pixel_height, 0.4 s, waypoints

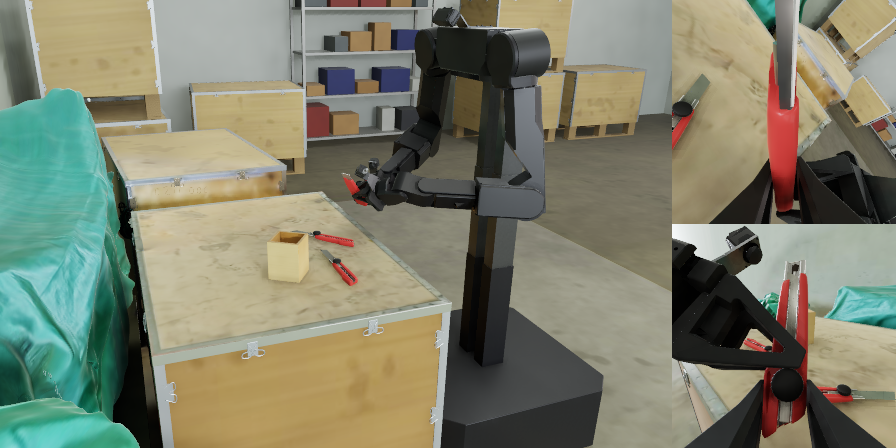R 74 523 1655, -43 -8 -90, -90 1 43, 31. L 62 503 1634, -71 31 63, 34 -64 69, 17. Base. Camera 628, 0 34 94, 100 0 0

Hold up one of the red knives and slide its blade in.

R361198106500500500484 L357194127500500498504 B500500500
